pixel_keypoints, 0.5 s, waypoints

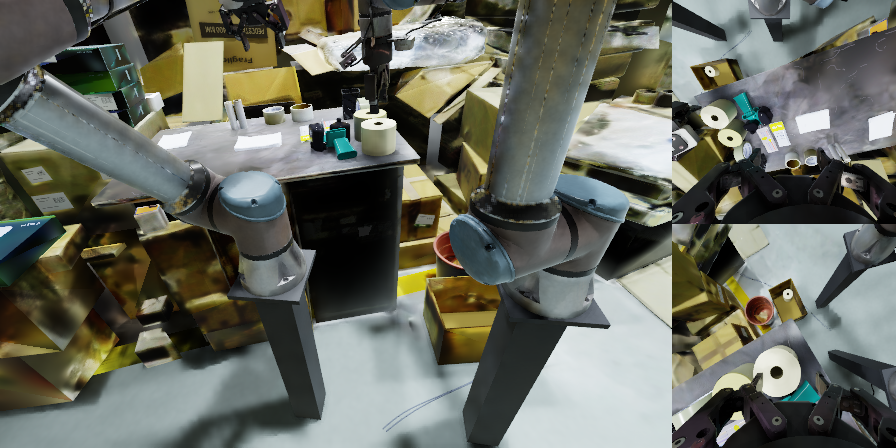R 118 -321 846, 12 76 64, -37 63 -68, 83. L -178 -442 772, 15 45 88, -98 -4 18, 88. Camera 1159, -8 -81 -58

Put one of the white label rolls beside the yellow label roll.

R548234471554299478544320470
